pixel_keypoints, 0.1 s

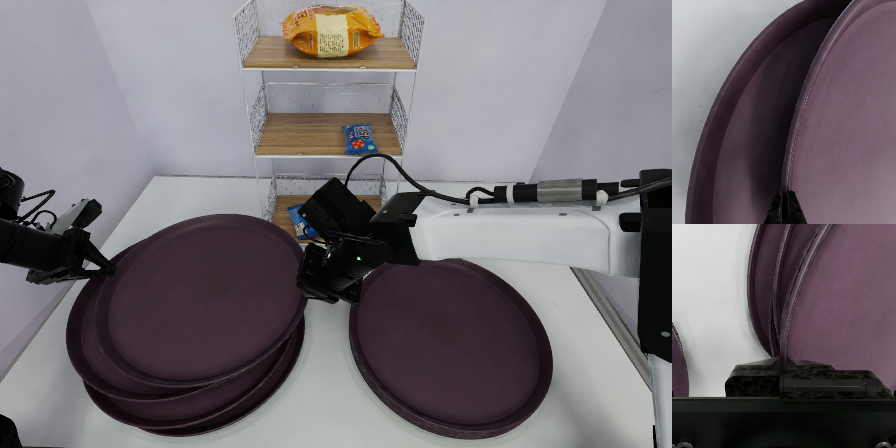R -47 115 581, -50 47 73, -85 -44 -29, 7. L -397 79 591, 45 38 81, 89 -29 -36, 4. Camera 589, 1 -75 -66

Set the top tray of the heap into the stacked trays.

R540552440502598449492591452 L208522465294556469287560467
